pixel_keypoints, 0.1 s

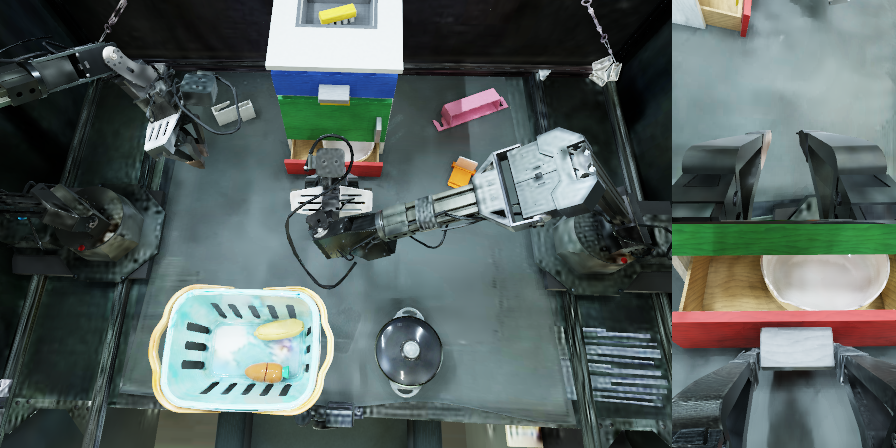R -6 -96 818, 3 -59 81, 100 1 -3, 50. L -247 -123 739, 43 53 73, 2 81 -59, 21. Camera 777, -1 -34 -94

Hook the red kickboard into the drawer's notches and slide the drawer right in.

R496463507492416505505417507 L319330500366415498370388502
